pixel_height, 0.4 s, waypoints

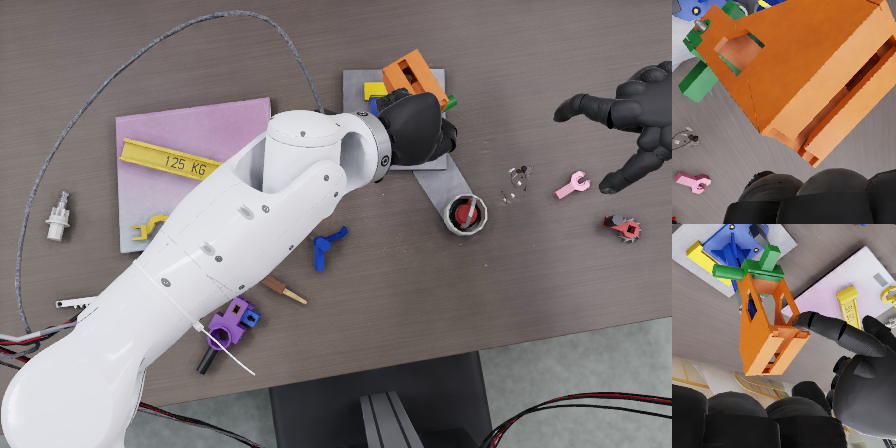R 291 777 150, -59 63 -50, 45 -26 -86, 73, tips -18 -96 203, -8 -192 200, -3 -123 118, 10 -123 107, 23 -120 99. L 81 901 196, -7 99 12, 85 0 52, 76, tips -51 95 200, -44 189 201, -27 122 116, -12 121 111, 6 120 104. Camera 1167, 0 100 8, 100 0 0

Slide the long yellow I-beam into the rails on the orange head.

R598145390500500500502t500500500i500500500l500500500 L329170214506478501494t504503500i503497500
